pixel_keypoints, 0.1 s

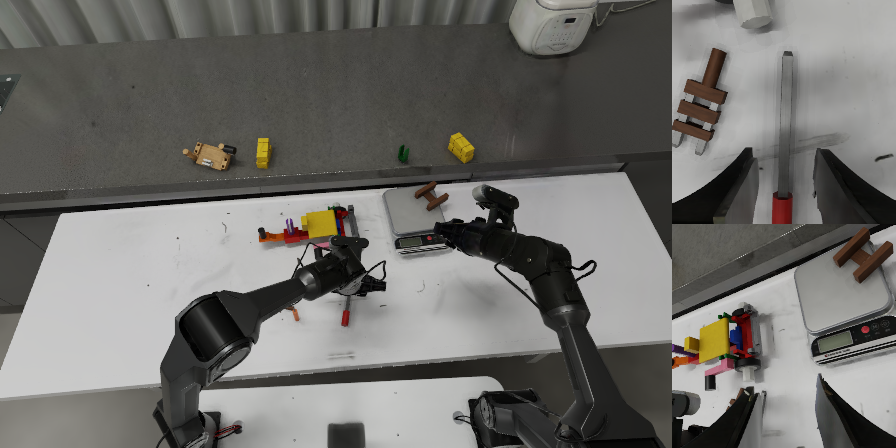R 217 15 798, -38 -15 91, 89 23 40, 29. L 30 145 937, 6 30 95, 99 13 -10, 30. Camera 933, -2 -53 -85

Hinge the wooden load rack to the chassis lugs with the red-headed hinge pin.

R655529500602508502619515499 L512584509526602507501596507
